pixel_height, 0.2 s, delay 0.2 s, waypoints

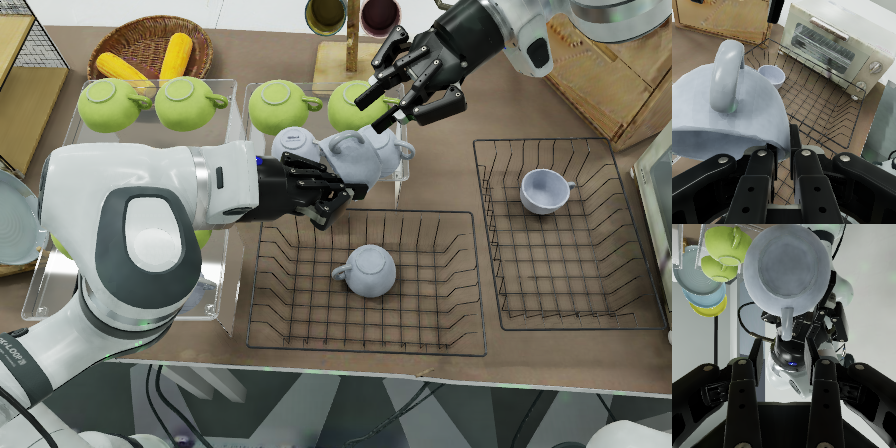R 31 475 409, -79 42 -45, 49 0 -87, 38. L 8 549 347, 82 49 29, 45 -26 -85, 10. Camera 855, -3 88 48, 100 3 0

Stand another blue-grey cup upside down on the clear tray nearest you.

R369116379500500500501 L354189307499500500490
